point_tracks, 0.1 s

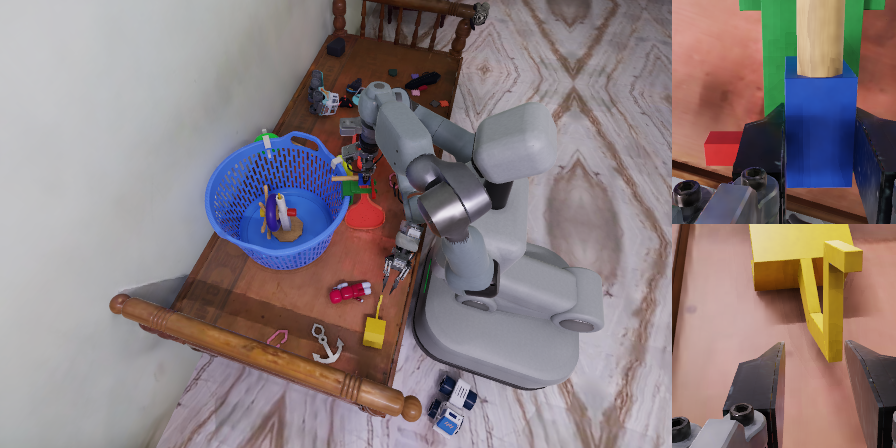R 173 226 1152, -34 93 14, -93 -35 9, 25. L 92 -145 1093, -3 52 85, -3 -86 52, 22. Camera 1180, 0 -51 -86
0: (400.0, 258.2, 1.135)
1: (393.3, 292.9, 1.150)
2: (380.8, 288.0, 1.154)
10: (369.0, 153.1, 0.991)
11: (364.1, 174.0, 1.104)
12: (365.1, 184.2, 1.083)

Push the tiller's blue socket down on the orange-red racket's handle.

0: (400.1, 258.2, 1.135)
1: (393.3, 293.0, 1.150)
2: (380.8, 288.0, 1.154)
10: (368.9, 153.9, 0.992)
11: (364.3, 177.3, 1.100)
12: (364.8, 182.2, 1.089)
